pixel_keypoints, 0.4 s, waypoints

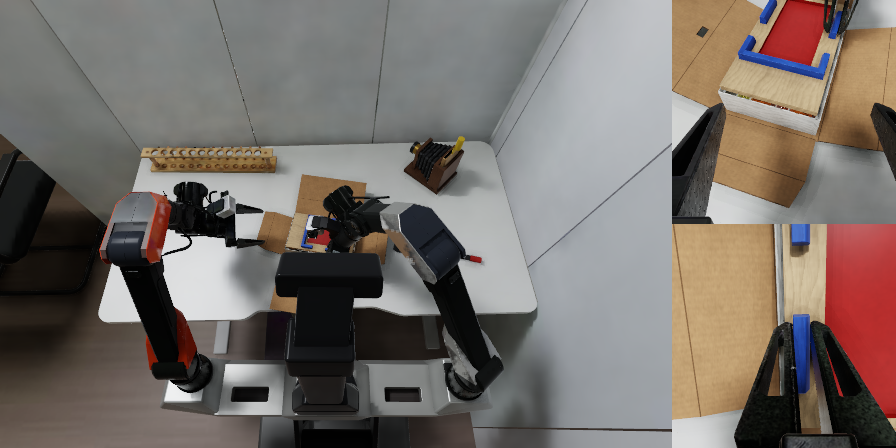R -17 66 1013, -41 37 83, 18 -86 47, 9. L -198 6 965, 93 4 36, 14 87 -48, 84. Camera 986, -1 -48 -88

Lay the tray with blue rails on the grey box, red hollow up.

R513514504493542506495532502 L376500498425532496423476500
